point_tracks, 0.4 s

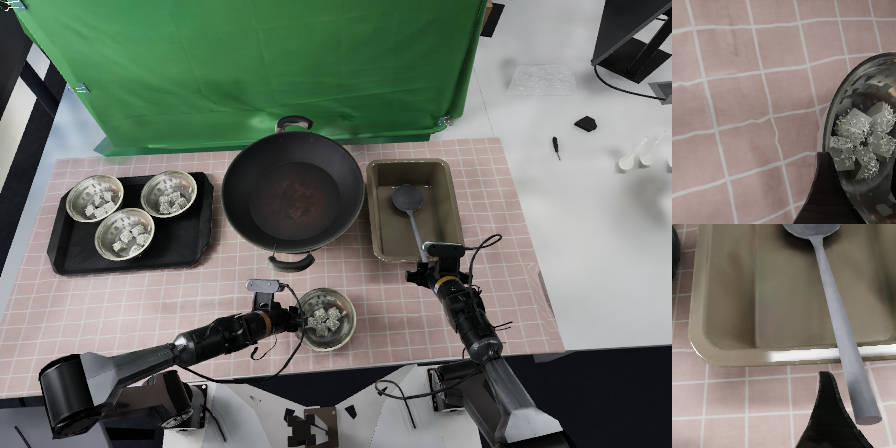R 219 97 959, -7 -25 96, 100 4 8, 42. L -101 208 948, 40 4 92, 92 -2 -40, 37. Camera 1026, -1 -46 -89
0: (446.2, 285.7, 0.844)
1: (416.5, 264.8, 0.957)
2: (442.5, 265.6, 0.962)
10: (263.3, 323.2, 0.838)
11: (303.3, 314.5, 0.936)
12: (281.7, 312.8, 0.959)

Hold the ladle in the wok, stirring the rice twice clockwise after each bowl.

0: (442.7, 285.1, 0.868)
1: (422.6, 264.9, 0.983)
2: (430.8, 265.1, 0.984)
10: (272.0, 324.3, 0.886)
11: (305.9, 315.8, 0.988)
12: (291.2, 314.7, 1.004)
